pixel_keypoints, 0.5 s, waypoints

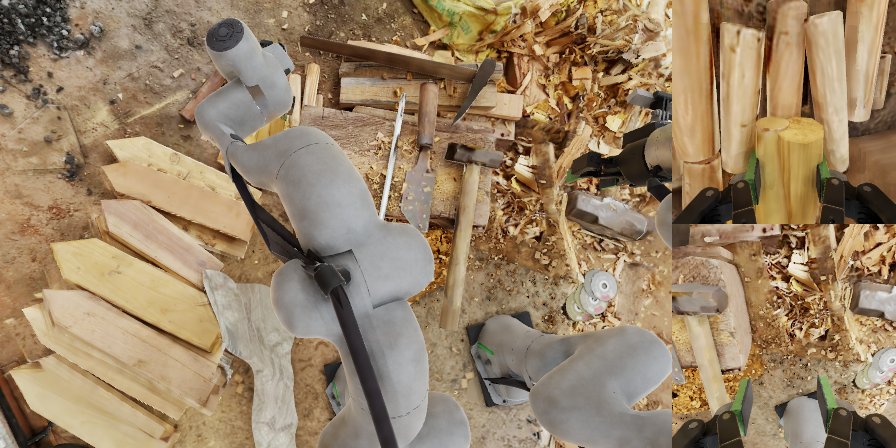R 476 -85 758, -10 9 99, 98 19 8, 61. L -155 -276 1008, 9 11 99, 99 13 -10, 49. Camera 1031, 9 -9 -99

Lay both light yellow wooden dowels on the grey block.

R804410500 L418287430438324440427322436
